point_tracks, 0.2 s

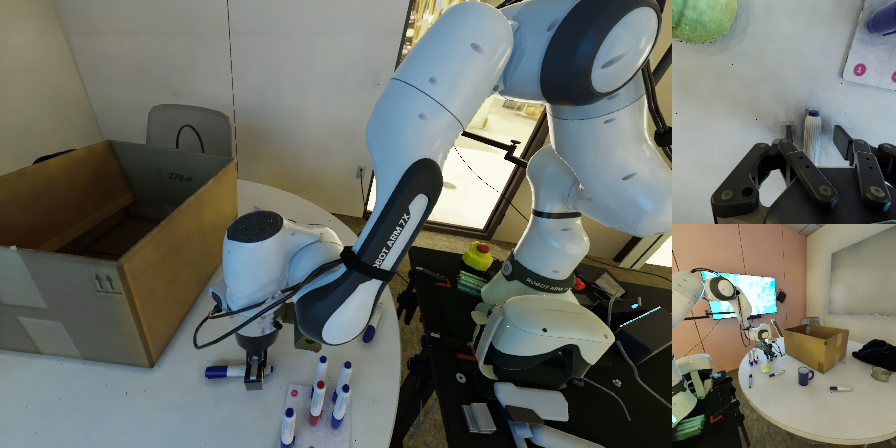R -151 284 530, -14 84 53, 12 55 -83, 52. Camera 553, 14 -84 -53
0: (257.7, 330.6, 0.467)
1: (260.8, 351.7, 0.560)
2: (256.4, 388.3, 0.500)

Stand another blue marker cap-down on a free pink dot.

0: (258.9, 329.5, 0.466)
1: (262.0, 350.8, 0.560)
2: (257.9, 387.3, 0.500)
